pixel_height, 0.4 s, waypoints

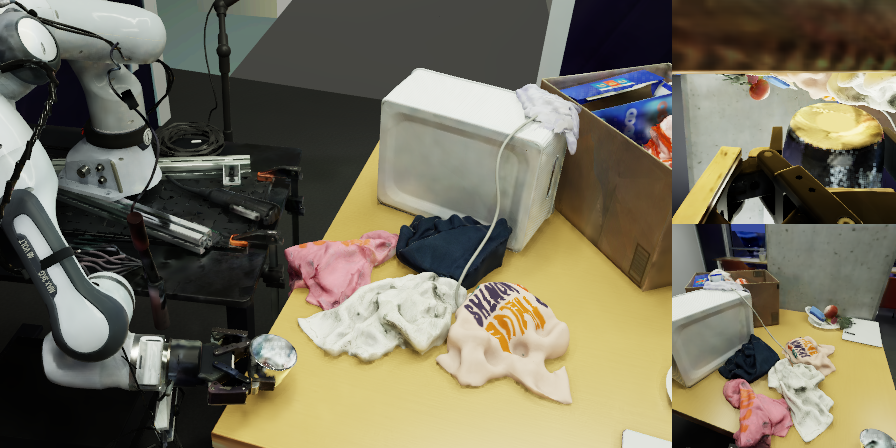R -88 827 789, 98 16 11, -11 0 99, 70. Camera 876, 1 57 82, 100 -2 0

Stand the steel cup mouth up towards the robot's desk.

R274373034500496497460
